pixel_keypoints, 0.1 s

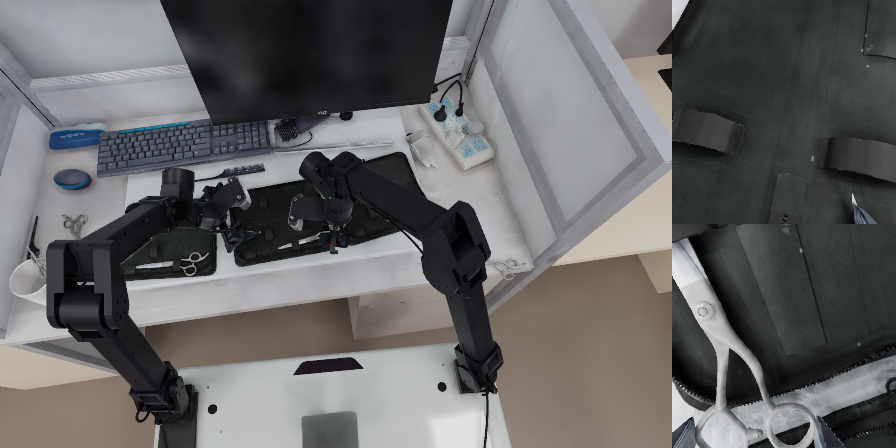R -1 19 929, -6 47 88, 11 -87 47, 56. L -211 -12 958, 64 4 76, 44 80 -42, 87. Camera 917, -1 -46 -89

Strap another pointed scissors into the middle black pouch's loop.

R495475498489536499493496497 L366493511419528512401472515
